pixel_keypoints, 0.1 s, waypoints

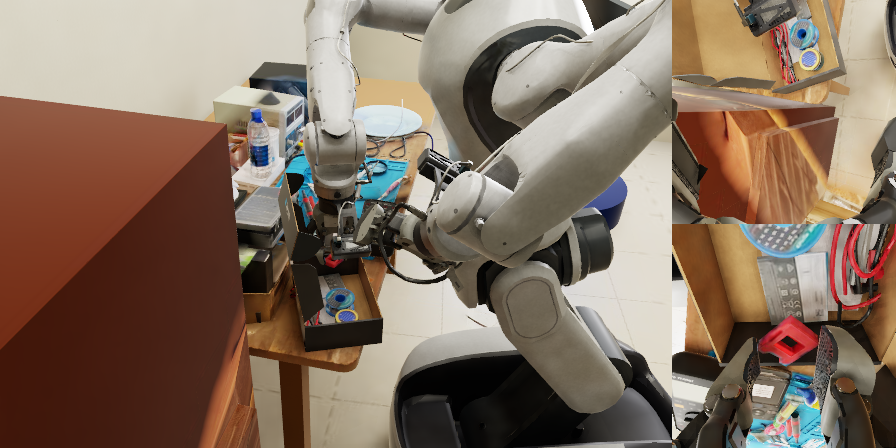R -6 63 1210, -1 84 54, -99 8 -14, 40. L 90 35 913, -32 16 93, 87 45 22, 120. Camera 786, 0 -84 -54

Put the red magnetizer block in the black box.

R501481499506559497493560501 L599518500601568501519503500
